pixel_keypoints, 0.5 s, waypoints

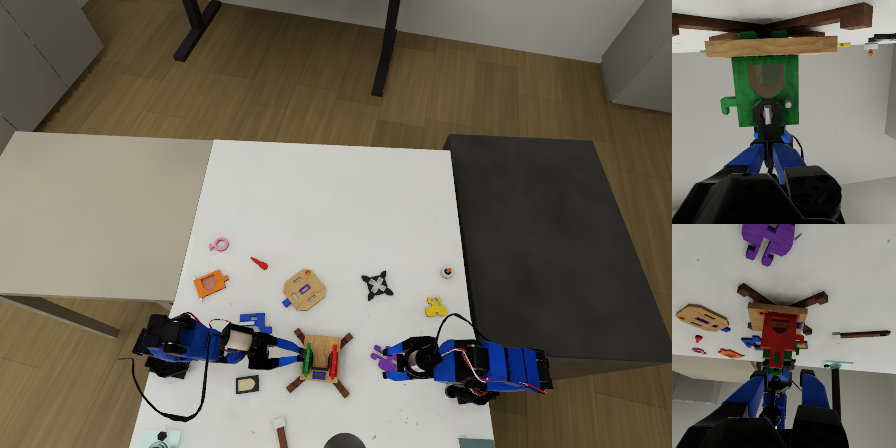R 99 252 637, -76 24 61, -3 92 -40, 30. L -76 243 693, 100 7 4, 5 -90 44, 7. Camera 824, 2 -47 -88

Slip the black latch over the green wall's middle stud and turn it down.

R618708501554684501555732497 L402679503464677501463693505
